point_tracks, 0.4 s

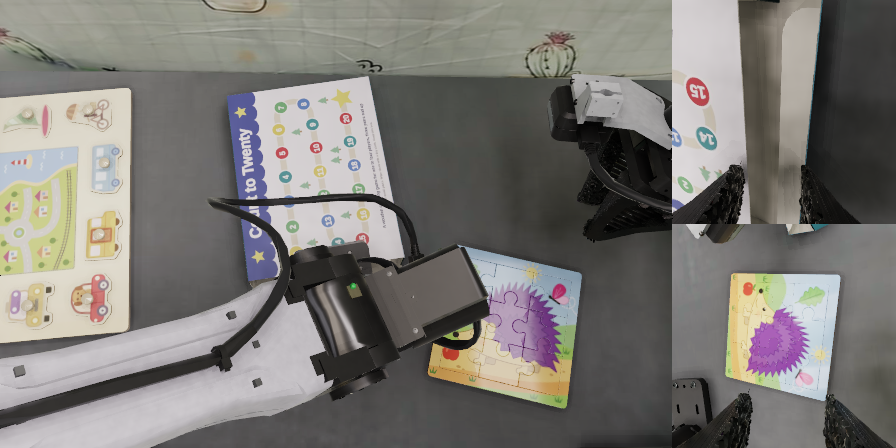R 219 -10 489, -41 54 74, 16 -76 64, 38. L -2 60 586, -5 -11 99, 15 98 12, 31. Camera 620, 0 -29 -96
0: (725.6, 115.7, 0.400)
1: (601.6, 238.6, 0.471)
2: (592.8, 187.6, 0.507)
10: (341.0, 315.8, 0.467)
11: (337.5, 307.8, 0.589)
12: (329.7, 259.1, 0.583)

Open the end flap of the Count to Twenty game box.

0: (725.7, 115.9, 0.400)
1: (601.5, 238.1, 0.471)
2: (592.9, 187.9, 0.507)
10: (339.8, 327.1, 0.485)
11: (332.5, 316.0, 0.606)
12: (327.2, 281.6, 0.603)
